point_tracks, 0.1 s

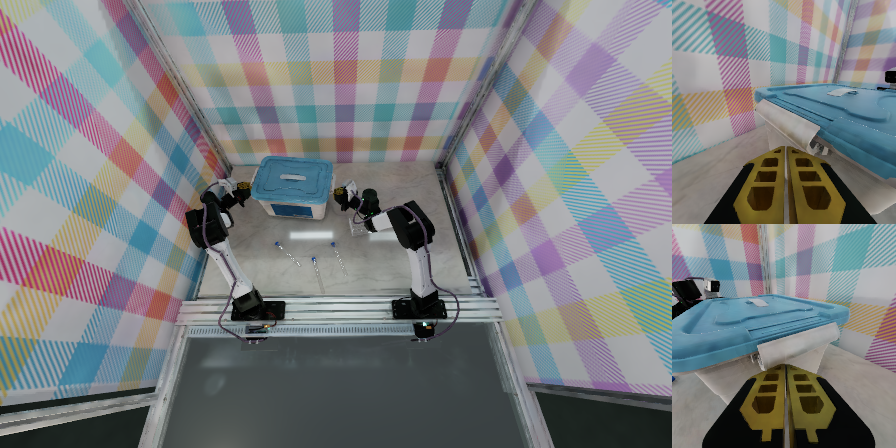R -5 -140 1032, -81 -47 34, 58 -70 41, 0. L -380 -170 1050, 71 -64 31, 70 59 -40, 0. Camera 963, -2 -51 -86
0: (358.1, 204.2, 0.991)
1: (333.5, 193.4, 1.028)
2: (336.2, 190.5, 1.036)
10: (227.5, 202.0, 1.013)
11: (251.7, 186.8, 1.046)
12: (249.2, 184.4, 1.054)

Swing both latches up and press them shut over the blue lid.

0: (357.7, 204.1, 0.992)
1: (333.1, 193.1, 1.027)
2: (335.7, 190.1, 1.035)
10: (228.3, 202.1, 1.014)
11: (252.5, 187.0, 1.048)
12: (250.0, 184.6, 1.055)
